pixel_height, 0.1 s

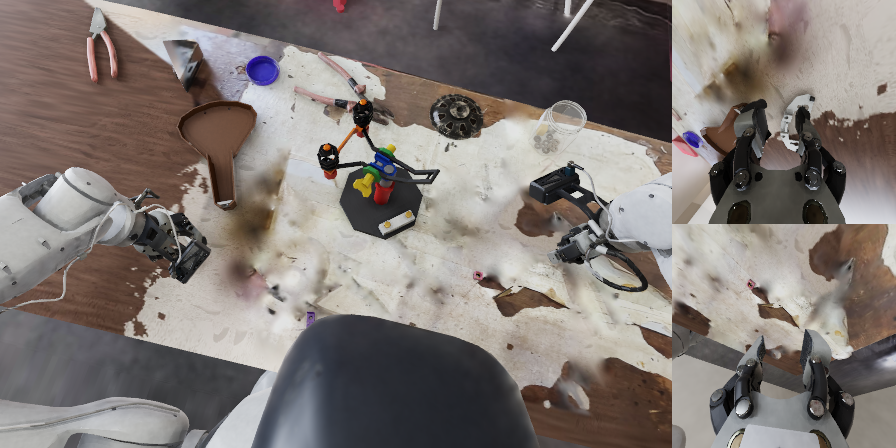R 397 682 183, -2 100 5, 90 0 44, 50. L -286 774 219, 37 93 3, -61 26 -74, 36. Camera 868, 0 95 32, 100 0 0

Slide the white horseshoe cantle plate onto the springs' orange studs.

R566251186500500500501 L185236086497505504499
